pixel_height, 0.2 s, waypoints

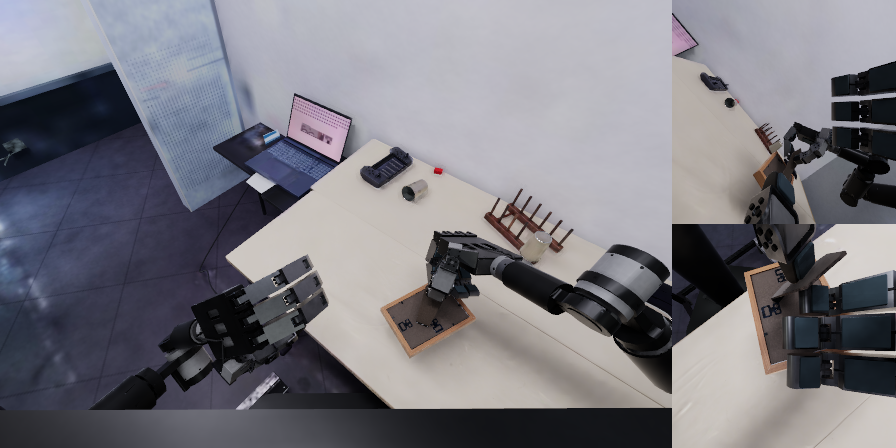R 215 623 333, -20 81 -55, -39 -58 -71, 0, tips -112 -76 121, -90 -86 112, -54 -87 103, -34 -107 98. L -57 547 265, 63 45 63, 31 -89 33, 76, tips -112 55 138, -130 139 134, -107 160 134, -81 179 130. Base. Camera 812, 0 76 65, 100 -1 0

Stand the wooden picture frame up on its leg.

R429290208499497501500t499500500i500500500m500500500r500500500 L305308267499500501499t500499501i500500499m500500500r500500500 B500500500
